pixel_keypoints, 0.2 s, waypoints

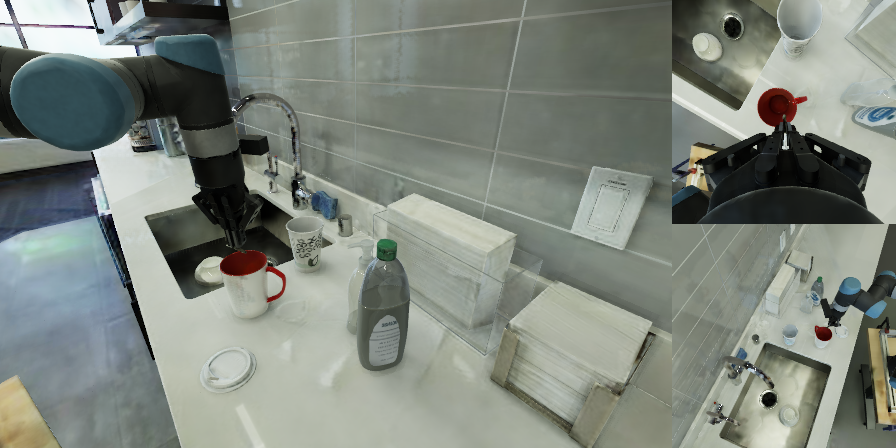R -175 21 569, 5 85 52, 93 14 -33, 4. Camera 461, -2 -89 -45

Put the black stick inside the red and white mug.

R392415580398508555406510558
